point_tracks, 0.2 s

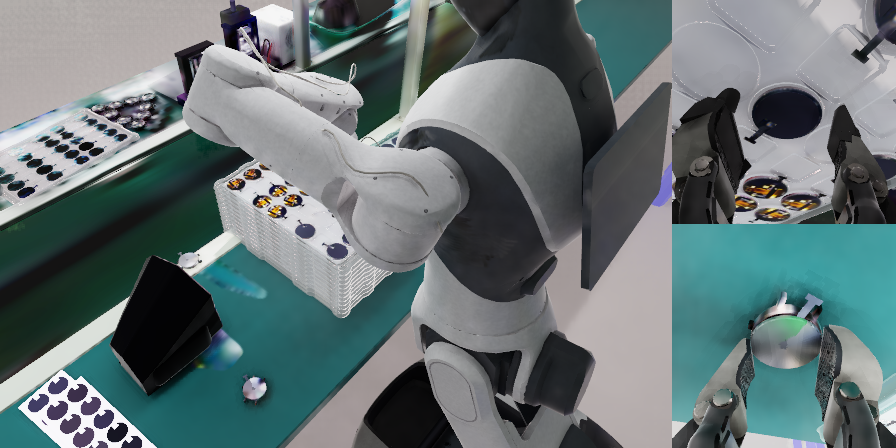R 211 -54 1346, 0 71 71, 35 -66 66, 42. L 3 -44 1130, 1 70 71, 0 71 -70, 53. Camera 937, 0 -71 -71
0: (419.4, 169.0, 1.261)
1: (411.4, 211.2, 1.325)
2: (417.0, 196.7, 1.366)
10: (337.0, 162.7, 1.045)
11: (337.3, 215.9, 1.104)
12: (337.3, 193.8, 1.156)

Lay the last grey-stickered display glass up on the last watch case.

0: (419.2, 169.2, 1.260)
1: (411.7, 210.1, 1.328)
2: (416.2, 198.3, 1.362)
10: (337.1, 162.7, 1.045)
11: (337.2, 215.9, 1.105)
12: (337.2, 193.6, 1.156)
